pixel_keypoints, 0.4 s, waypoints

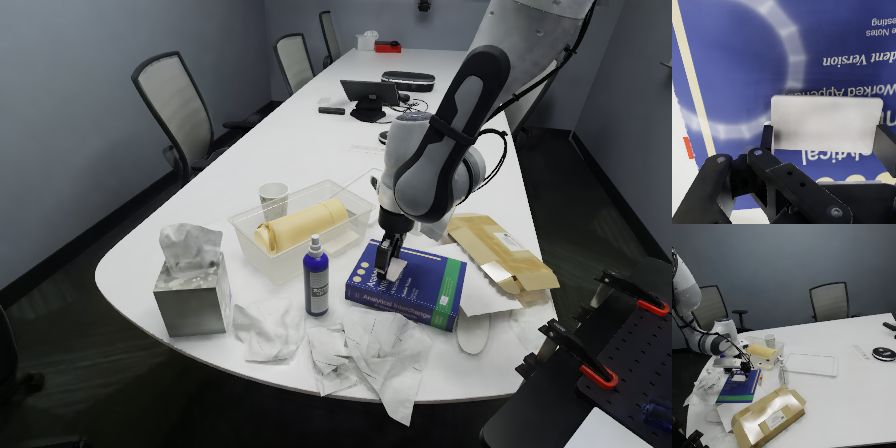R 118 96 831, -5 82 57, -46 49 -74, 76. Camera 614, 2 -82 -57

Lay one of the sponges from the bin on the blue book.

R554494519553543511540573530
